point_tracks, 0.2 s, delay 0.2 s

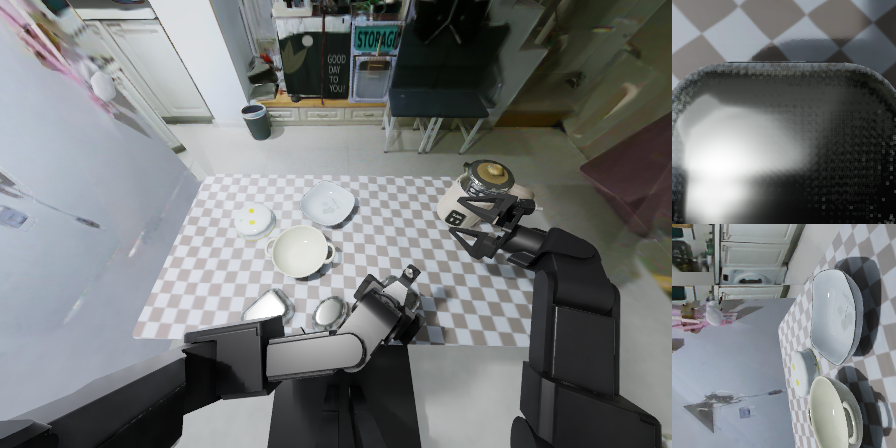R 274 -15 442, -68 -43 59, 25 61 75, 99. L 133 191 481, 41 21 89, 71 54 -45, 96. Base. Camera 615, -1 -50 -87
0: (526.4, 243.8, 0.372)
1: (465.5, 198.1, 0.398)
2: (454.0, 232.7, 0.486)
10: (381.0, 312.3, 0.374)
11: (412.3, 321.0, 0.455)
12: (372.1, 286.6, 0.507)
base: (0.000, 0.000, 0.000)

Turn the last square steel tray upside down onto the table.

0: (526.4, 243.8, 0.372)
1: (465.6, 197.9, 0.397)
2: (454.0, 232.8, 0.487)
10: (385.9, 327.2, 0.400)
11: (402.2, 325.2, 0.497)
12: (379.0, 302.3, 0.525)
